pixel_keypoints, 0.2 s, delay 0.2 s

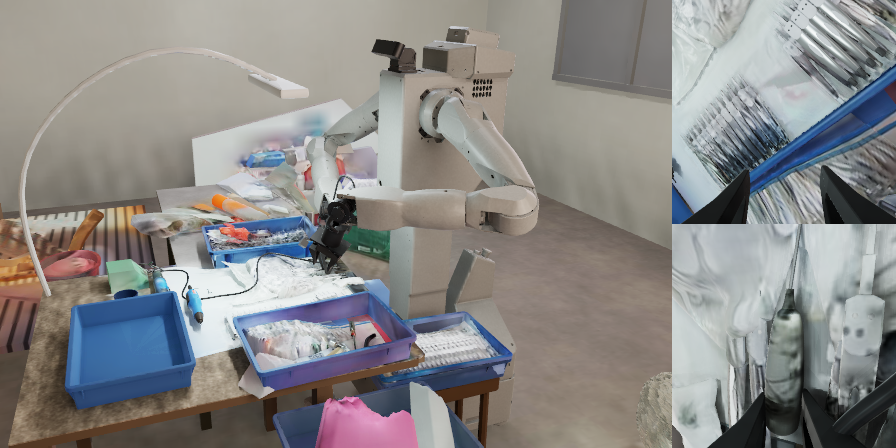R -32 162 2053, -7 99 -12, -23 10 97, 20. L -38 115 1688, -27 76 59, 87 45 -18, 42. Camera 876, 0 -94 -34

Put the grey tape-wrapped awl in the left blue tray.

R494511497492563502491563493 L497511501496567500475549501
